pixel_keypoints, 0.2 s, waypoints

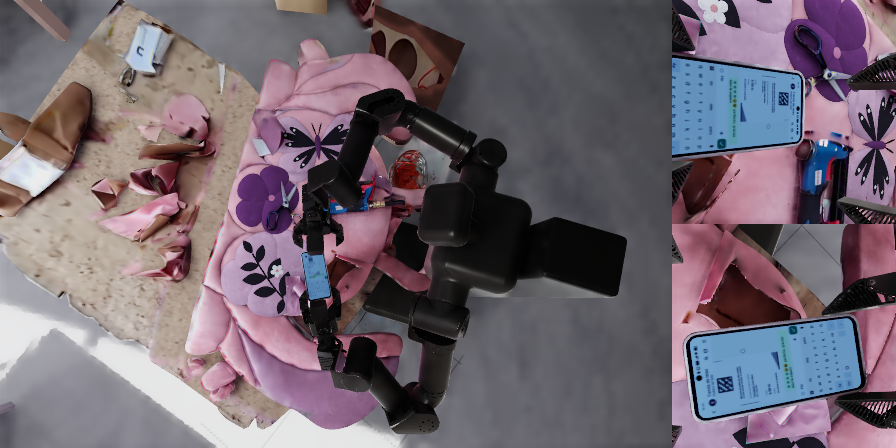R -51 72 1253, 4 54 84, -100 5 2, 103. L -55 212 1252, -13 -55 82, 98 -19 3, 77. Camera 1536, 0 -18 -98

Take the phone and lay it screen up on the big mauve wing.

R484483490506513491467516490 L494671496494623495477632495
